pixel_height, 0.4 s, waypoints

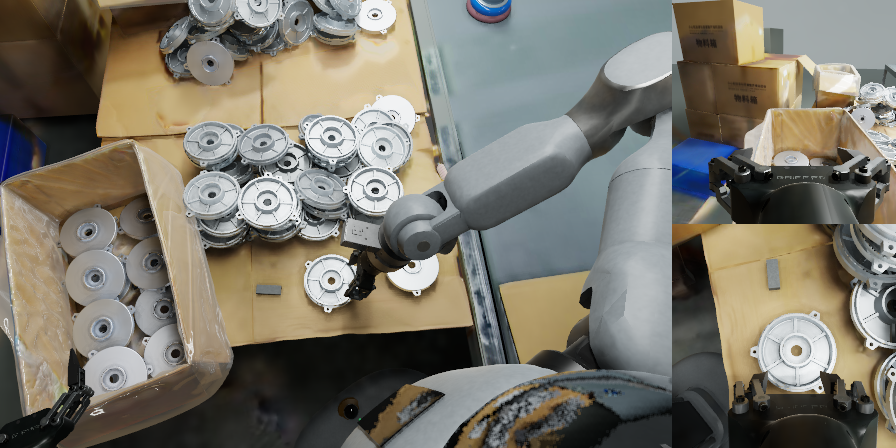R 24 925 265, -32 95 1, 14 3 99, 63. L -414 675 75, -35 27 90, 93 -1 37, 102. Camera 983, 0 92 38, 100 0 0

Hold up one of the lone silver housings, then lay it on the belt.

R346280056501500500499
